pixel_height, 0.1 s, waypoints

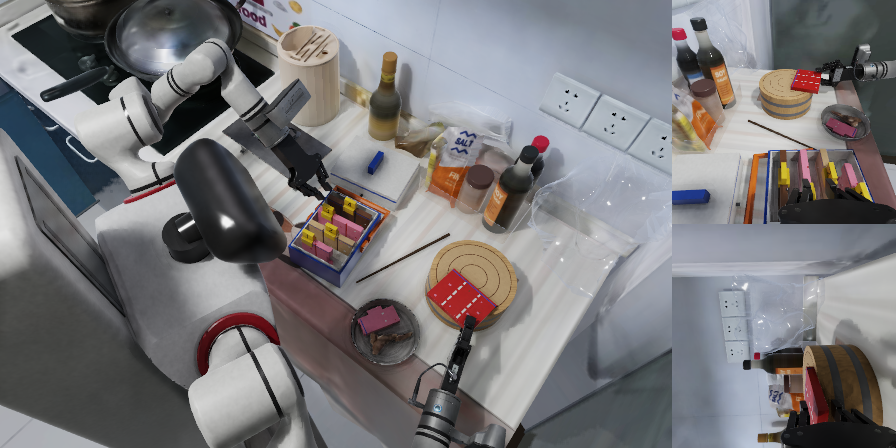R 243 891 334, 41 1 91, 0 100 -1, 31. L -33 821 602, 60 71 -37, -53 0 -85, 21. Camera 978, 0 84 54, 100 0 0

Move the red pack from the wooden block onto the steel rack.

R468324089500500500469 L323190158500499500501
